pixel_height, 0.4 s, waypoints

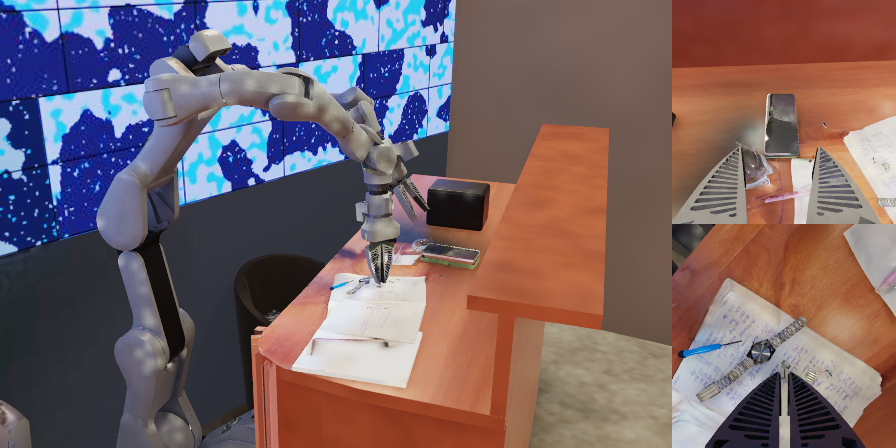R 122 810 1785, 4 99 -11, 88 1 47, 9. L 247 700 2018, 53 81 -25, -41 -1 -91, 95. Camera 837, 0 34 94, 100 0 0

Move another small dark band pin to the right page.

R380280024500500500502 L419212137500500500501
